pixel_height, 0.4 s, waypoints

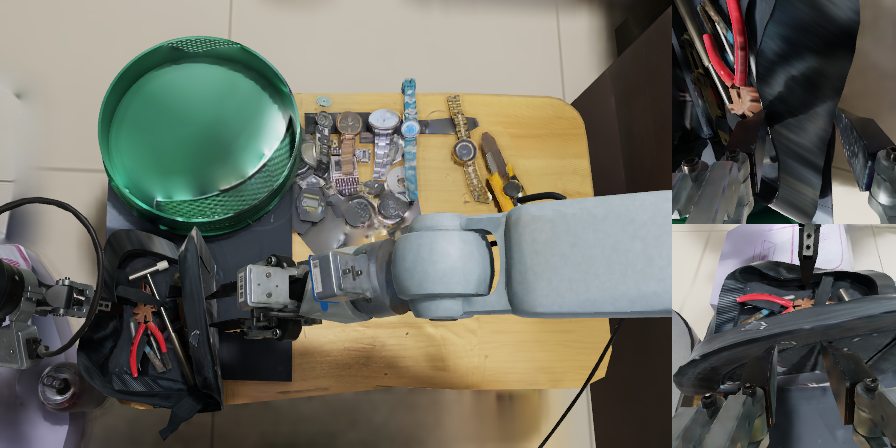R -63 819 93, -76 65 -7, -9 0 100, 30. L -204 883 102, 49 87 -3, -87 49 8, 42. Camera 914, 9 97 24, 100 -9 0

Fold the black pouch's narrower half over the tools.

R175319082500499500501 L103309031500500500458
